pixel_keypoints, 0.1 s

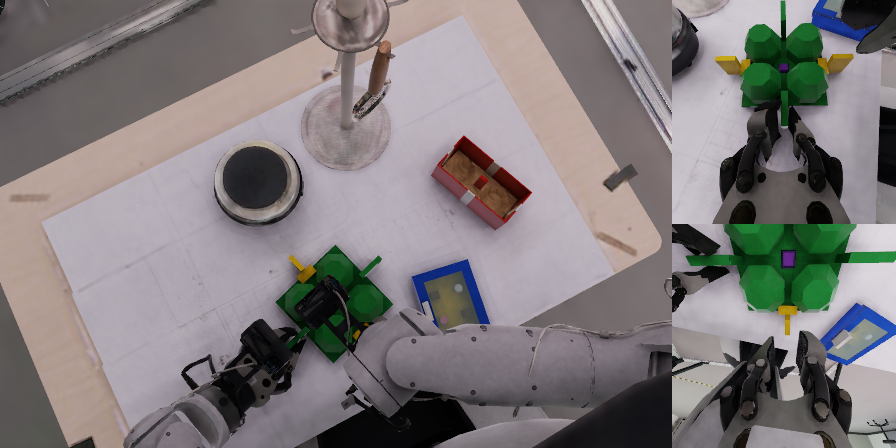R 56 177 940, -5 12 99, 72 -68 12, 31. L -63 179 985, 62 -48 63, 69 71 -13, 8. Camera 1024, 0 -18 -98

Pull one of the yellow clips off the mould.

R548692502528699502551666502 L403750500463682501455668499
